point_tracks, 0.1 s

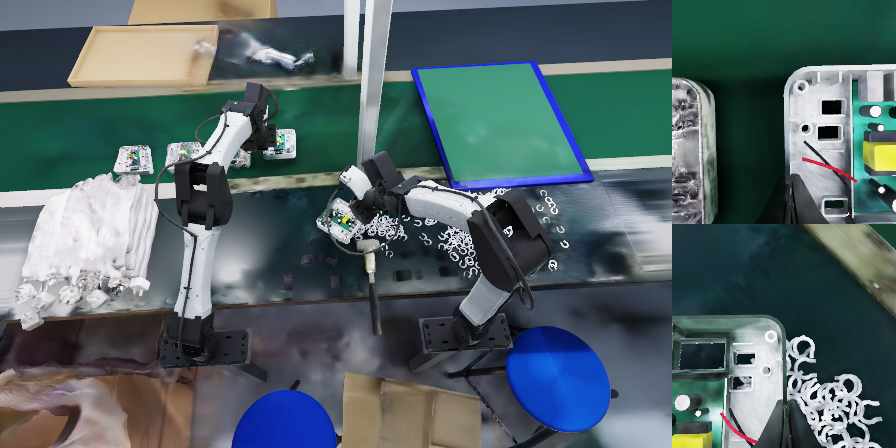R 45 -48 973, -48 8 88, 59 -71 38, 2. L -219 -236 1111, -3 8 100, 100 -6 3, 2. Camera 928, -1 -46 -89
0: (379.5, 199.5, 0.868)
1: (350.8, 208.7, 0.969)
2: (355.5, 202.9, 0.978)
10: (255.6, 132.5, 0.991)
11: (266.9, 145.4, 1.111)
12: (259.6, 145.8, 1.111)

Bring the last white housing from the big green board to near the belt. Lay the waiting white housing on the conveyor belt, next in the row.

0: (344.9, 184.8, 0.890)
1: (315.5, 203.0, 0.975)
2: (317.3, 196.7, 0.984)
10: (255.3, 132.0, 0.989)
11: (266.4, 144.4, 1.109)
12: (259.8, 144.8, 1.108)
